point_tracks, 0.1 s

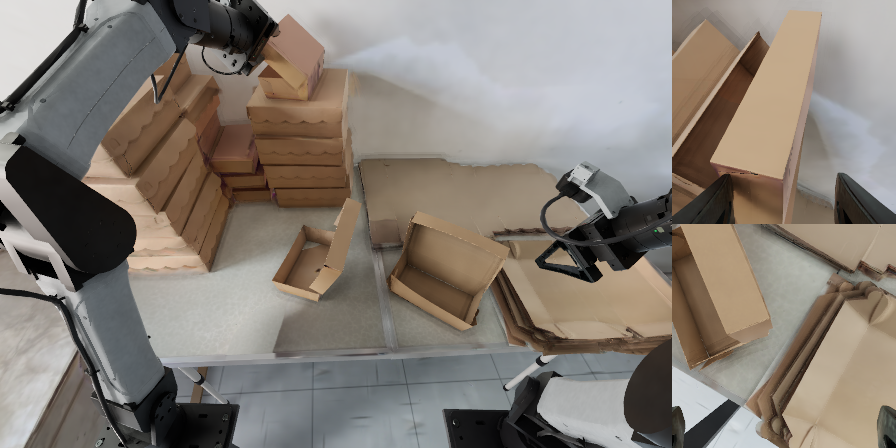R 351 36 454, -25 32 91, 84 -39 37, 95. L -127 -328 533, 29 -38 88, 65 -60 -47, 50. Camera 572, -3 -69 -72
0: (661.8, 222.2, 0.344)
1: (542.0, 264.1, 0.433)
2: (583.7, 232.7, 0.475)
10: (223.9, 28.8, 0.427)
11: (276.1, 24.8, 0.516)
12: (255.6, 59.2, 0.549)

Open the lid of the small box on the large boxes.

0: (661.7, 222.2, 0.344)
1: (542.1, 264.1, 0.433)
2: (583.7, 232.9, 0.475)
10: (228.6, 36.8, 0.445)
11: (278.2, 34.9, 0.536)
12: (259.5, 65.3, 0.566)
